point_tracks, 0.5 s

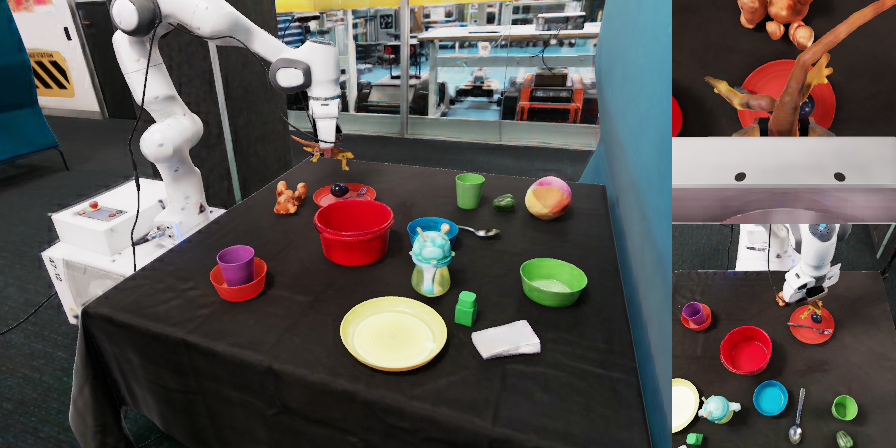R -25 -203 1219, 4 89 46, -5 -46 89, 27. Camera 541, -6 -89 -46
0: (324.8, 106.8, 1.164)
1: (327.4, 153.2, 1.198)
2: (326.9, 148.0, 1.240)

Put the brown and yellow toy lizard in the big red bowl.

0: (336.0, 110.1, 1.095)
1: (333.9, 157.7, 1.141)
2: (333.5, 155.2, 1.159)
